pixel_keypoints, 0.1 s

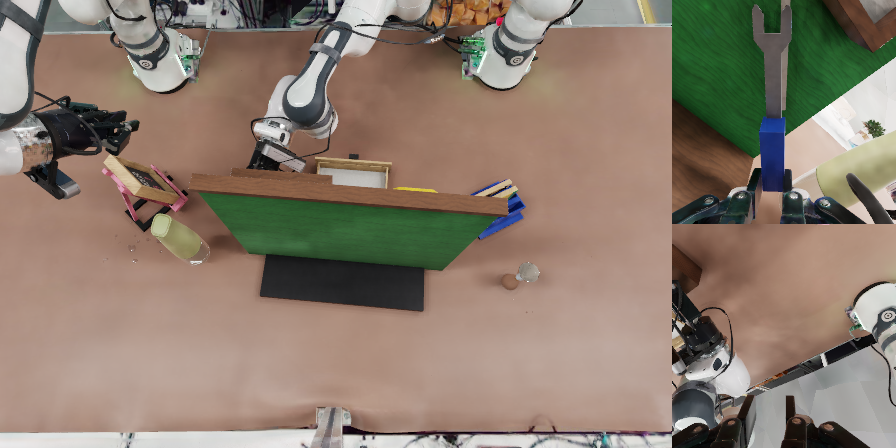R -403 -198 765, 36 -38 85, -81 -58 8, 26. L -225 -36 1006, -34 94 -4, -70 -28 -66, 17. Camera 1042, -2 -34 -94

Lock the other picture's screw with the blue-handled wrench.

R234363500 L427418500407482504414486492
